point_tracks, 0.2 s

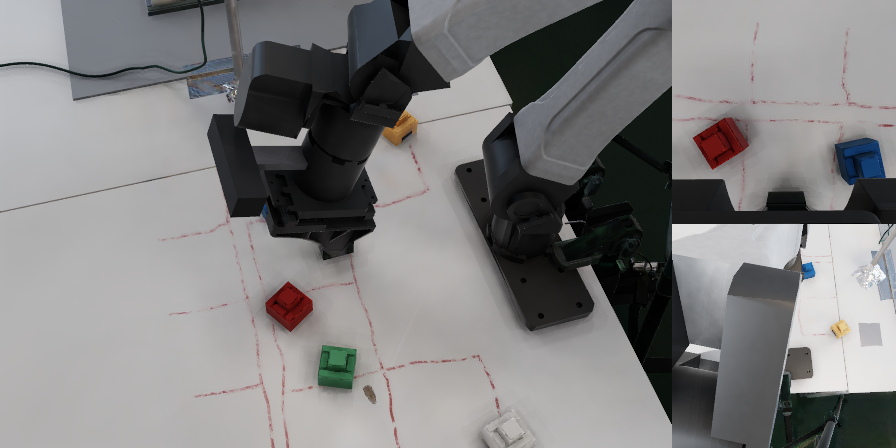R -2 10 822, -33 60 73, -29 -80 52, 29. Camera 721, 0 -55 -84
0: (378.1, 154.4, 0.734)
1: (341.4, 254.4, 0.810)
2: (327.2, 214.9, 0.835)

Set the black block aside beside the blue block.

0: (378.0, 161.3, 0.738)
1: (341.0, 257.4, 0.815)
2: (328.8, 223.1, 0.837)
